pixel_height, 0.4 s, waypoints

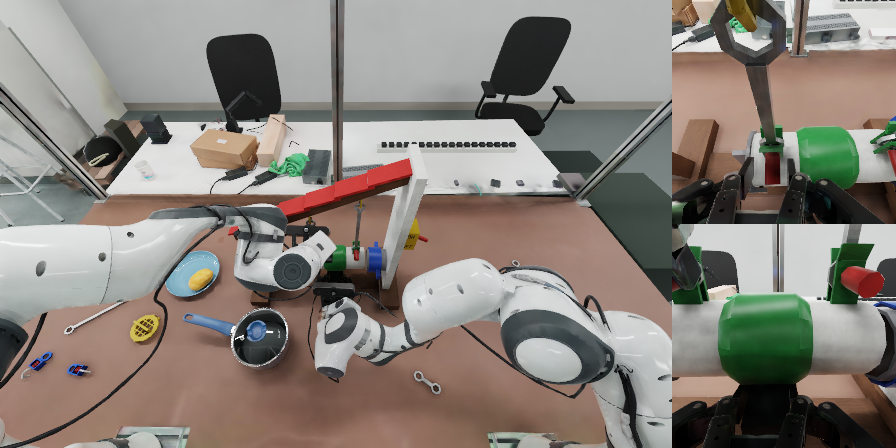R -5 835 449, 3 30 95, 100 0 -3, 41. L -78 720 451, 2 79 61, 100 0 -3, 36. Camera 930, 0 78 63, 100 0 0

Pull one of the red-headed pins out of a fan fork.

R336273097500499500460 L313255211500500500464
